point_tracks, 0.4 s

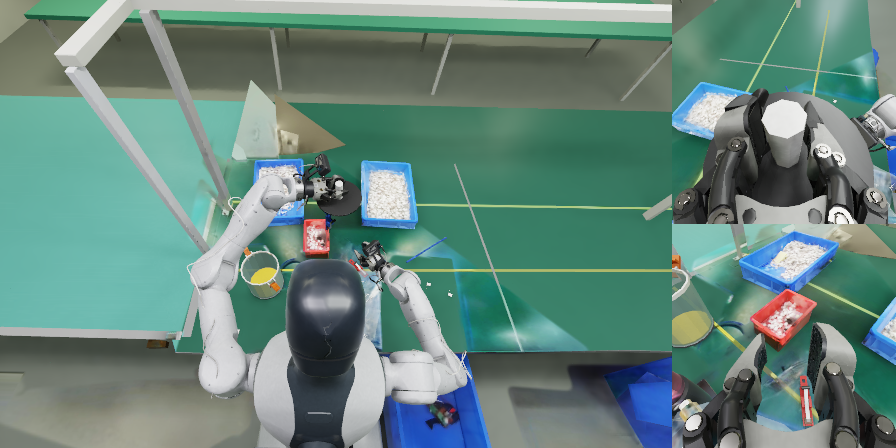R 97 102 1264, -65 -51 56, 75 -56 36, 37. L 26 -124 1056, 94 -8 33, 25 81 -53, 27. Camera 1408, 2 -55 -84
0: (380.7, 265.8, 1.197)
1: (354.4, 252.8, 1.254)
2: (364.3, 244.7, 1.275)
10: (310.0, 189.8, 1.017)
11: (345.5, 193.4, 1.044)
12: (341.9, 183.3, 1.068)

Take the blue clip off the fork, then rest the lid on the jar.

0: (373.3, 267.0, 1.153)
1: (346.7, 248.5, 1.179)
2: (357.5, 240.1, 1.201)
10: (310.1, 189.8, 1.016)
11: (344.5, 190.5, 1.050)
12: (342.9, 186.2, 1.061)
